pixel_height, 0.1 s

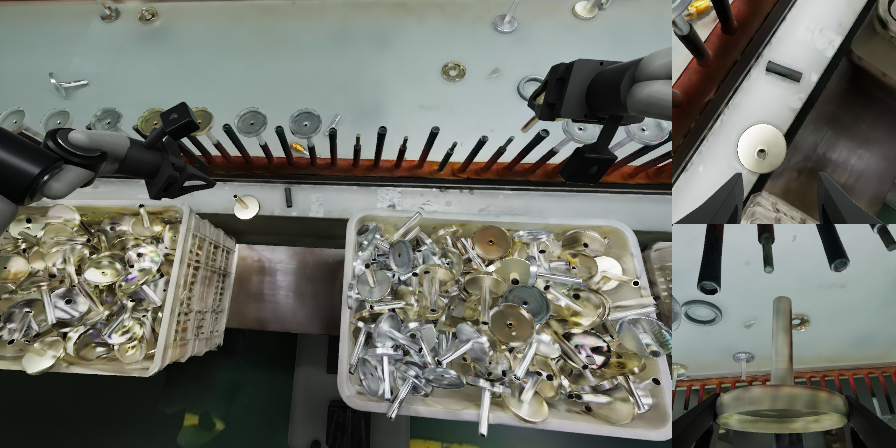R 305 370 301, -2 83 55, -99 -8 8, 63. L -268 450 239, 48 86 17, 48 -9 -87, 37. Base. Camera 651, -6 95 30, 100 7 0

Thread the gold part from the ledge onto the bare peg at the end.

R552101274500498493481 L211184172501502506501 B500500500
